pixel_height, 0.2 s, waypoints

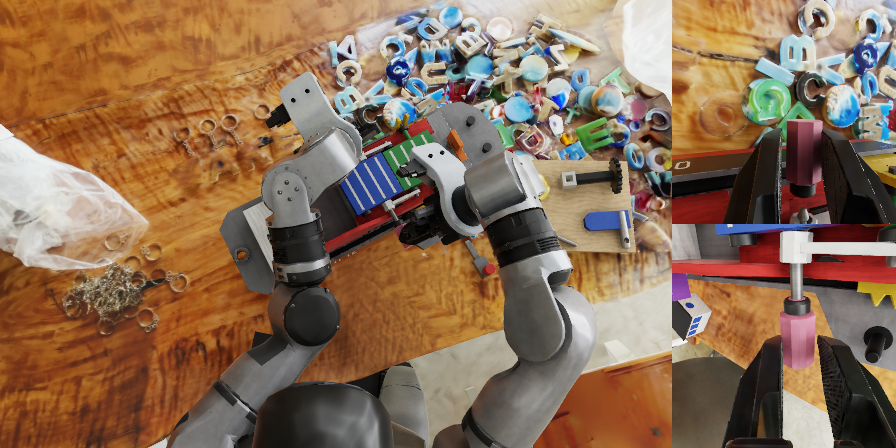R 96 740 157, -50 86 -13, 77 51 39, 18. L 9 742 306, 12 83 55, 82 -39 42, 18. Camera 846, 0 97 23, 100 0 0

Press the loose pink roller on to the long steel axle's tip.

R407232108499501501482 L344129104499500499482
